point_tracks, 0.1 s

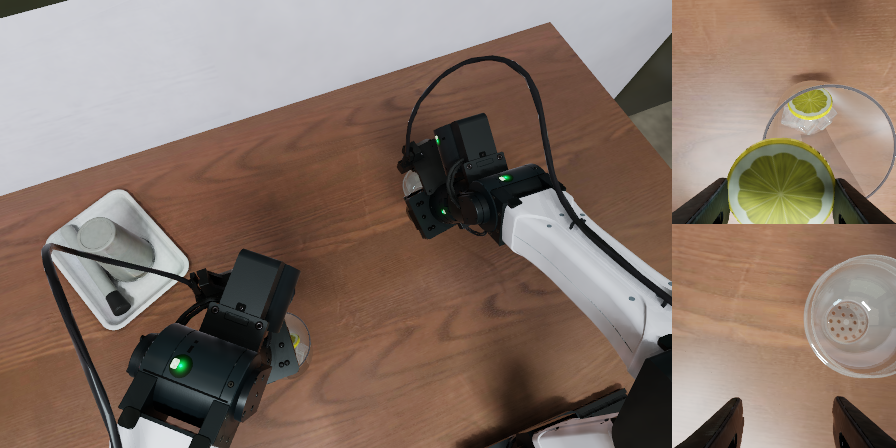R 139 -28 704, -21 1 98, 87 -46 19, 44. L -102 157 543, -7 19 98, 95 -30 13, 50. Camera 760, 0 -40 -91
0: (458.9, 202.5, 0.587)
1: (405.9, 215.6, 0.698)
2: (438.8, 197.9, 0.711)
10: (239.9, 361.6, 0.426)
11: (281.1, 340.9, 0.548)
12: (226.2, 359.8, 0.539)

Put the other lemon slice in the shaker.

0: (458.2, 191.4, 0.592)
1: (404.9, 205.1, 0.703)
2: (436.8, 187.6, 0.715)
10: (250.0, 362.2, 0.428)
11: (289.2, 341.1, 0.550)
12: (236.3, 354.8, 0.543)
